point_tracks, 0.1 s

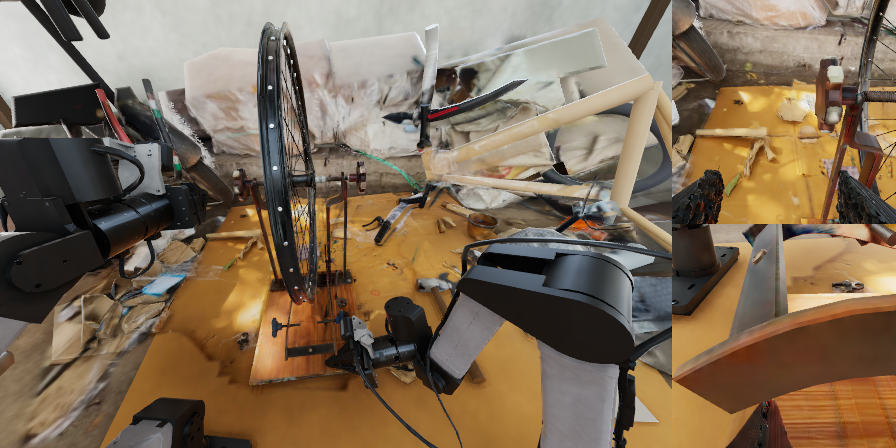R -11 299 468, -95 29 12, -4 -49 87, 0. L -275 -50 404, -6 -35 94, 100 -8 4, 57. Camera 556, -4 -85 -52
0: (385.6, 350.7, 0.454)
1: (331.1, 367.7, 0.460)
2: (330.9, 358.0, 0.477)
10: (137.0, 217.8, 0.292)
11: (209.2, 195.6, 0.406)
12: (166.8, 198.6, 0.403)

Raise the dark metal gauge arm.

0: (382.7, 345.6, 0.457)
1: (328.2, 361.4, 0.463)
2: (328.2, 351.8, 0.480)
10: (137.0, 217.8, 0.292)
11: (209.1, 195.8, 0.406)
12: (167.1, 198.6, 0.403)
